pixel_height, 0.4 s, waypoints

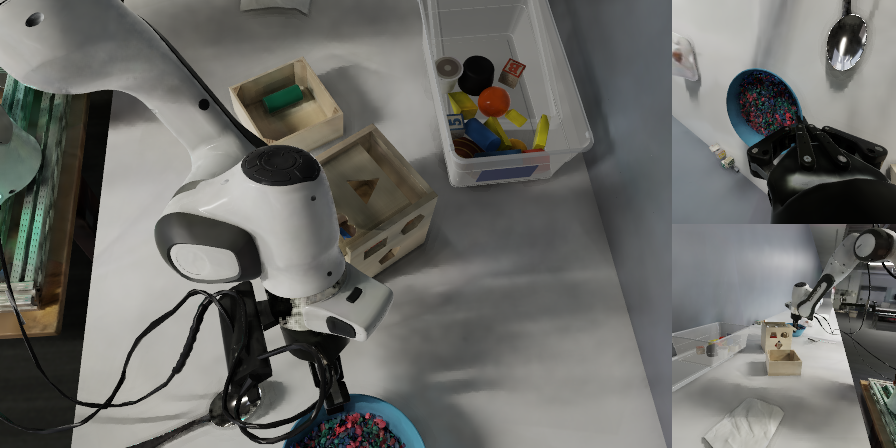R -5 785 149, 14 88 -45, -27 47 84, 3. Camera 842, 0 89 45, 100 0 0

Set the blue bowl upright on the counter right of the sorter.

R332401058500500500501
